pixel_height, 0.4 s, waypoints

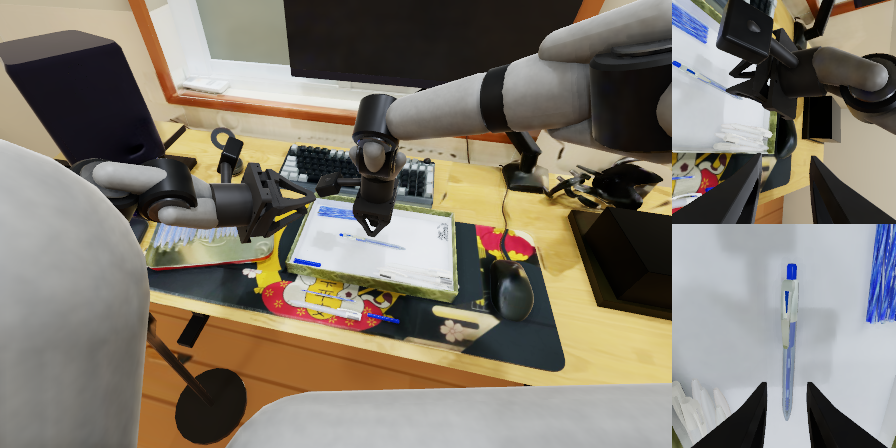R 70 477 450, 1 100 1, 28 -1 96, 25. L -51 335 366, 82 38 44, 45 -89 -7, 30. Base. Camera 530, -1 72 69, 100 1 0

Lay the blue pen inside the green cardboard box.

R396215112499500501502 L304203195500500500501
